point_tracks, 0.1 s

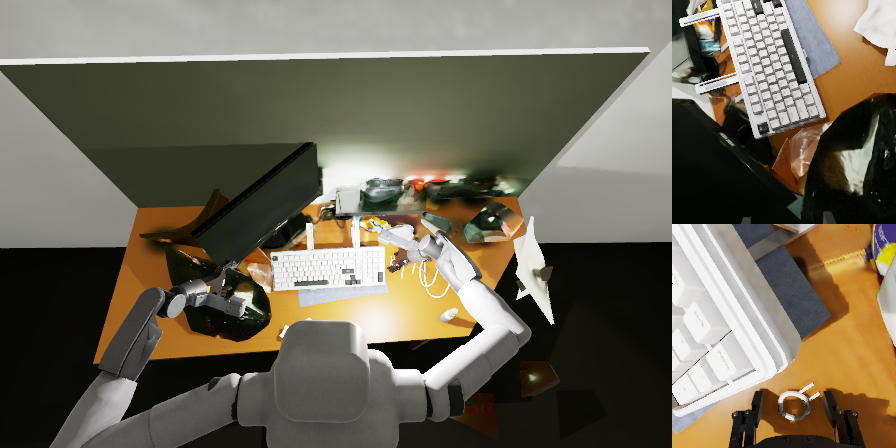R 224 144 1325, -32 28 91, 48 -78 41, 58. L -332 164 1067, 29 -10 95, -24 96 17, 70. Camera 1258, 1 -46 -89
0: (409.8, 255.1, 1.216)
1: (389.7, 269.6, 1.309)
2: (397.9, 253.0, 1.341)
10: (204.0, 286.9, 0.953)
11: (226.8, 289.9, 1.074)
12: (232.1, 263.0, 1.059)

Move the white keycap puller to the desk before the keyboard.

0: (409.6, 255.1, 1.216)
1: (390.2, 268.6, 1.311)
2: (397.4, 254.0, 1.339)
10: (204.0, 287.0, 0.952)
11: (226.8, 290.0, 1.074)
12: (232.2, 263.0, 1.059)
